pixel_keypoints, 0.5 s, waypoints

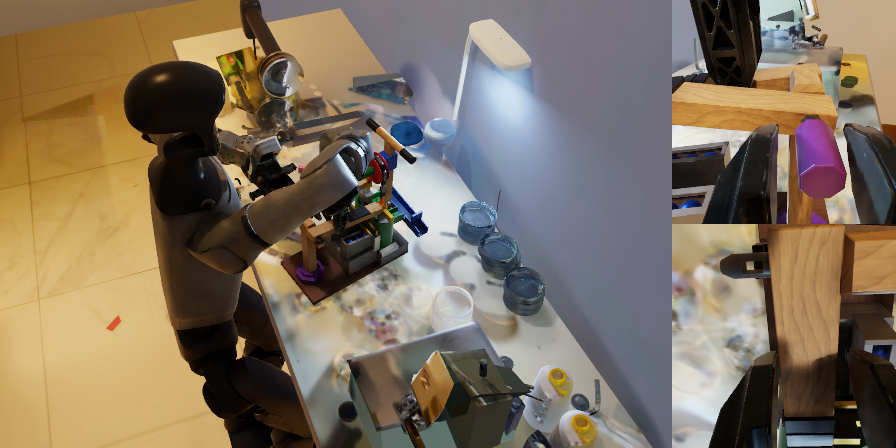R -4 -2 1177, -4 72 69, -53 -61 60, 29. L -80 -36 1203, 53 63 -57, -85 39 -36, 27. Camera 1028, 0 -67 -75

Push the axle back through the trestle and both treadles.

R501421500504510501492487499 L417400515437461517456448515
